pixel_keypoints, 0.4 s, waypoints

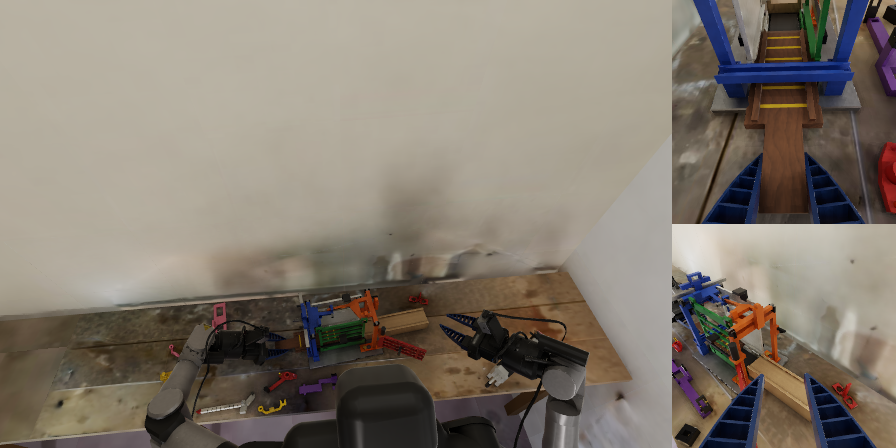R 314 277 977, -72 -24 65, 64 -60 48, 34. L -180 418 1194, 85 19 49, 20 74 -64, 32. Camera 1203, -3 -65 -76

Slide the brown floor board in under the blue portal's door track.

R654677500605660498616635502 L416679501451684509450677492
